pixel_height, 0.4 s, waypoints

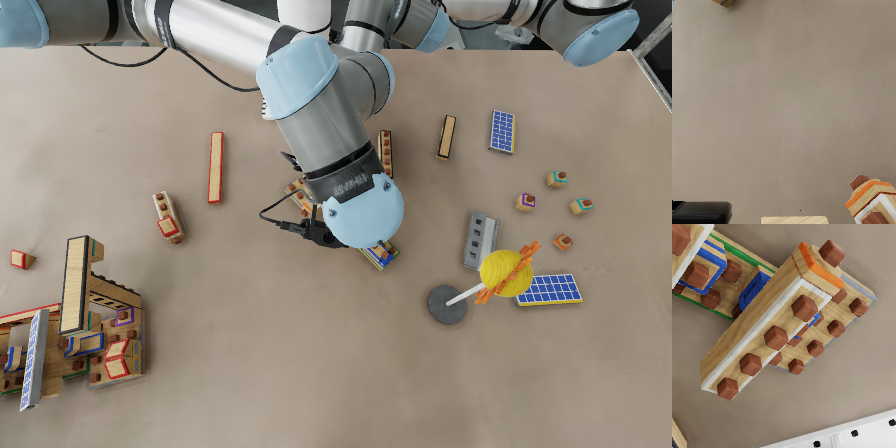R 16 475 356, -9 69 71, -97 -23 10, 67. L 18 491 389, -24 68 -69, -10 69 71, 32. Camera 697, 5 90 43, 100 -5 0

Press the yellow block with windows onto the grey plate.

R253173237477501498483 L331152223502499501469
